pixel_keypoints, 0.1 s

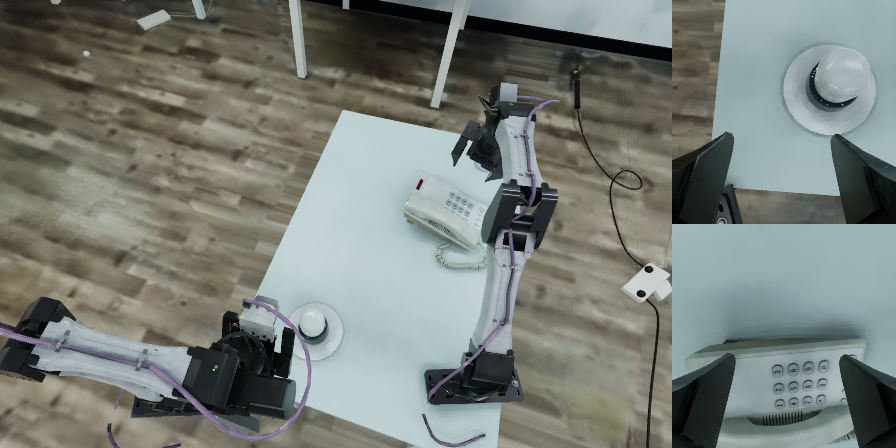R 366 -148 1032, 8 19 98, 86 49 -16, 87. L -135 227 769, 21 -37 90, 96 23 -13, 81. Camera 905, -2 -54 -84

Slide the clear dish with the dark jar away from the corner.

R648396510617409510653438506 L422755532467689518424672519
